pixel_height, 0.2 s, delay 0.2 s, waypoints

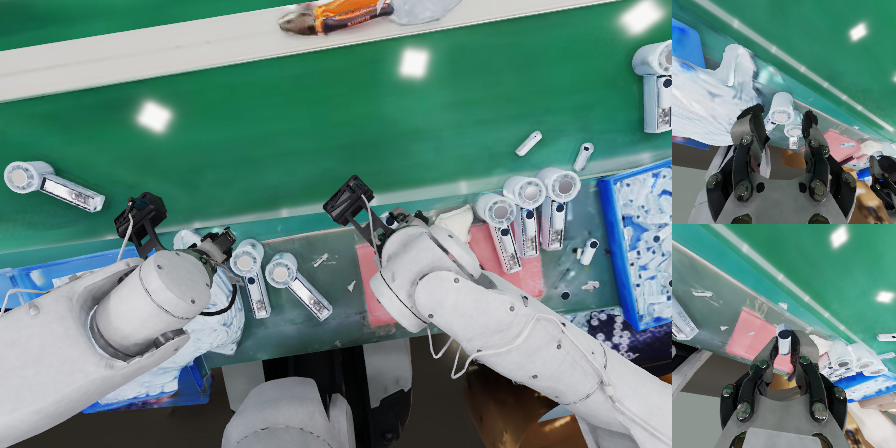R 103 657 -141, 1 100 2, 69 -2 72, 16. L -192 639 -168, -1 100 1, 75 0 66, 47. Camera 759, 0 98 -20, 100 0 0

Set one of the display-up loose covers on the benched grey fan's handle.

R323285093499501500485 L184222119500499500501
